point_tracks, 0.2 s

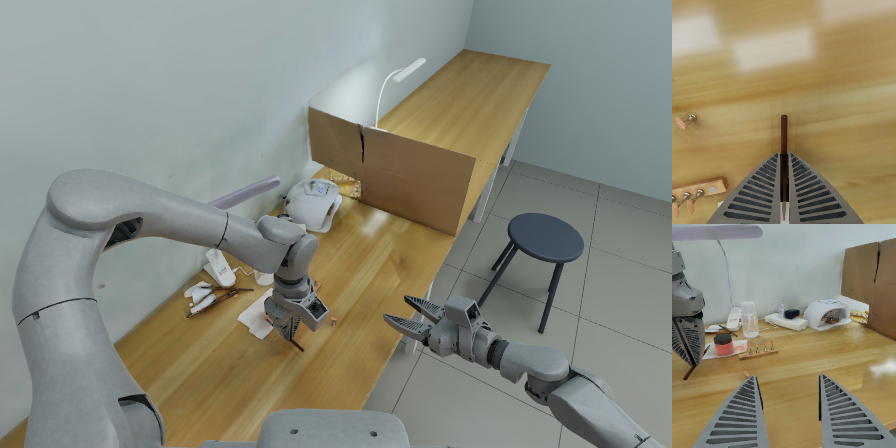R 150 203 947, -66 -19 73, 72 -44 54, 68. L -117 270 971, -11 70 70, -66 48 -58, 5. Camera 878, 2 -76 -64
0: (442.2, 328.4, 0.859)
1: (387.0, 319.9, 0.923)
2: (410.7, 299.3, 0.970)
10: (289.5, 307.6, 0.887)
11: (284.2, 338.2, 0.964)
12: (291.8, 331.6, 0.979)

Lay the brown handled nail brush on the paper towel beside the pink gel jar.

0: (442.2, 328.4, 0.859)
1: (386.7, 320.1, 0.922)
2: (410.8, 299.1, 0.971)
10: (279.8, 299.3, 0.907)
11: (276.1, 330.0, 0.984)
12: (281.7, 324.6, 0.996)
